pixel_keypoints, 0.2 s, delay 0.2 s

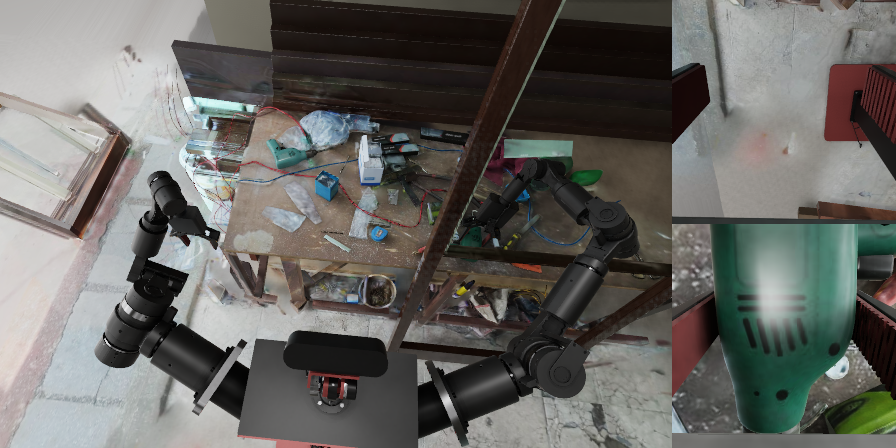R 489 66 1348, -23 63 74, -93 -35 1, 72. L -443 71 1235, -2 49 87, 99 11 -4, 85. Camera 1255, 2 -49 -87

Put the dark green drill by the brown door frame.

R648504516638539514625531514 L356506500383534500352529500
